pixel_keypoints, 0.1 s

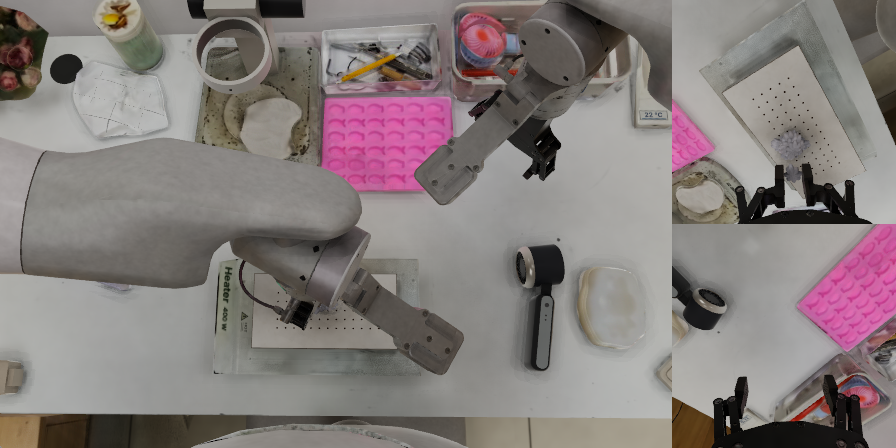R 194 -89 691, 4 24 97, -69 -70 20, 70. L -19 73 675, 3 23 97, -48 86 -19, 16. Camera 878, -4 -24 -97

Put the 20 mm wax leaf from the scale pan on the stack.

R700313500702425499640342500 L479577505479619505492584503
